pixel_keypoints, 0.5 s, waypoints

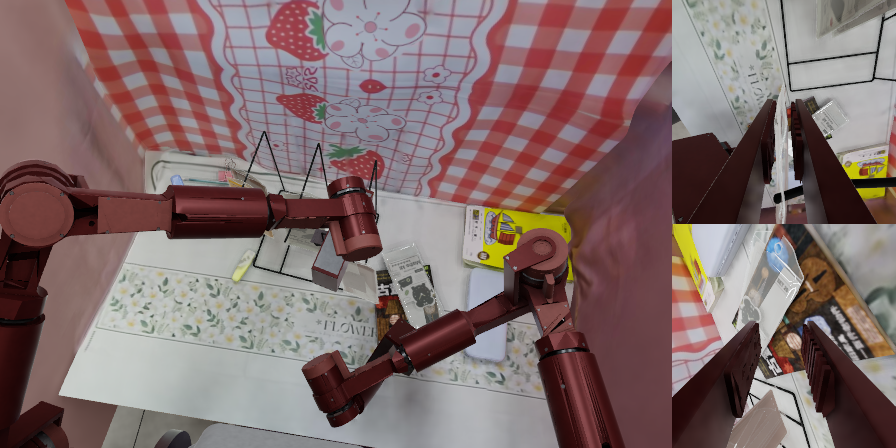R 136 239 1066, 42 -20 88, -44 81 39, 25. L 10 68 962, -1 38 92, 38 -85 36, 9. Camera 1146, 0 -41 -91

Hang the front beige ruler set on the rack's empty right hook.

R545708500569661501560680499 L508516502508544500504558503
